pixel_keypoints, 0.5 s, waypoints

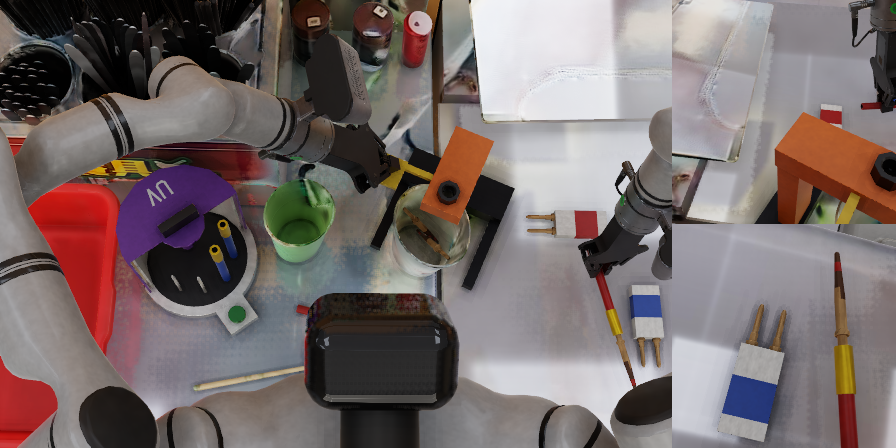R 355 59 1202, -7 50 87, -97 17 -17, 11. L 67 -73 1103, 64 16 75, 14 94 -32, 0. Camera 1220, 0 -33 -95

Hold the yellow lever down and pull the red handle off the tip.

R810433384742492391733501385 L492380500
